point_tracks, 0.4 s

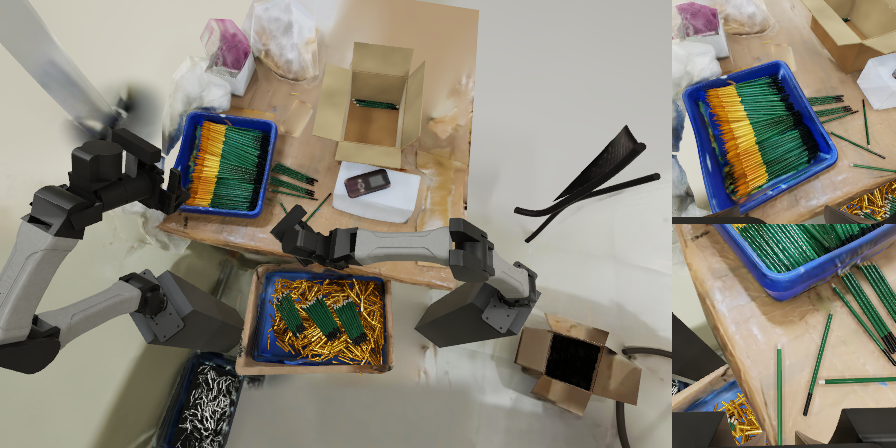R -93 67 983, -53 -15 83, 64 -72 27, 25. L -364 -77 816, 38 -36 85, 86 48 -18, 73. Camera 1000, 1 -36 -93
0: (323.7, 259.5, 0.883)
1: (295.8, 255.2, 0.977)
2: (306.9, 242.9, 0.989)
10: (126.1, 206.7, 0.714)
11: (189.3, 199.6, 0.808)
12: (156.9, 180.0, 0.824)

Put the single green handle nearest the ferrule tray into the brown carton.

0: (318.0, 257.3, 0.906)
1: (291.3, 253.3, 1.000)
2: (302.3, 241.2, 1.012)
10: (126.0, 206.7, 0.714)
11: (189.3, 199.6, 0.807)
12: (156.8, 179.9, 0.824)
